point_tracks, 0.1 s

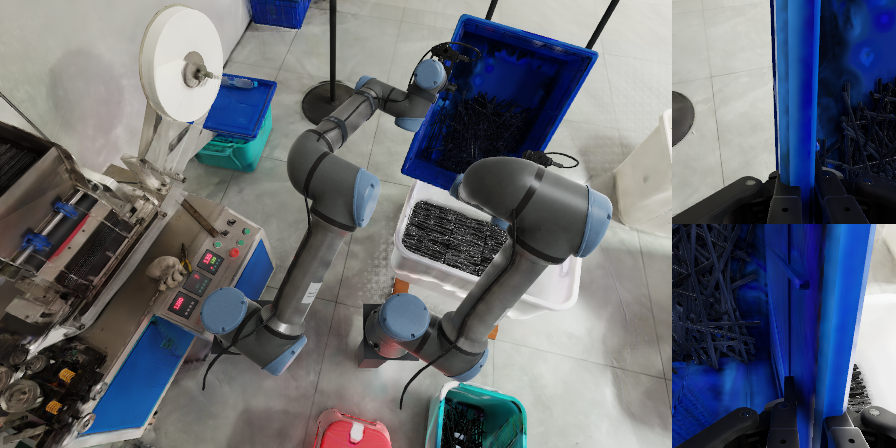R 646 -146 1231, 36 -9 93, 86 43 -29, 12. L 354 -477 1198, 36 -26 90, 88 41 -23, 6. Camera 1778, 2 -46 -89
0: (523.6, 182.0, 1.120)
1: (514.3, 180.8, 1.236)
2: (523.5, 184.4, 1.227)
10: (435.5, 81.6, 1.091)
11: (442.5, 86.4, 1.195)
12: (435.3, 84.0, 1.201)

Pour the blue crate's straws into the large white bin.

0: (527.5, 182.6, 1.126)
1: (520.3, 180.8, 1.239)
2: (526.1, 183.1, 1.234)
10: (439.2, 82.9, 1.092)
11: (445.6, 86.0, 1.196)
12: (440.1, 84.1, 1.200)
